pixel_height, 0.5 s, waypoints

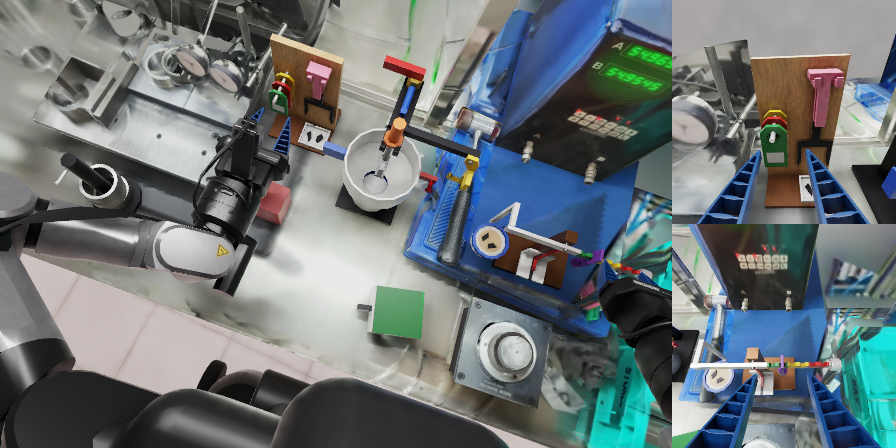R 430 586 91, 23 71 67, 95 0 -32, 49. L -66 715 377, 33 13 93, 94 0 -34, 44. Camera 882, 6 96 26, 100 -6 0

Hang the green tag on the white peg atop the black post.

R625275296500500500501 L268118157502501499501
